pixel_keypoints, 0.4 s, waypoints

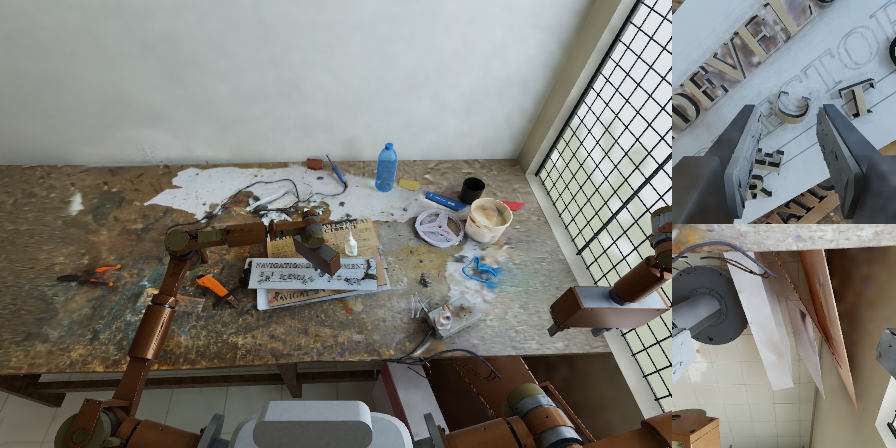R 505 226 730, 0 64 77, 100 1 -1, 84. L -54 156 1162, 6 62 79, 77 47 -43, 23. Camera 1053, -2 -63 -78

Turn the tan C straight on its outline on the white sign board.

R771620500 L481538506487573505480565502
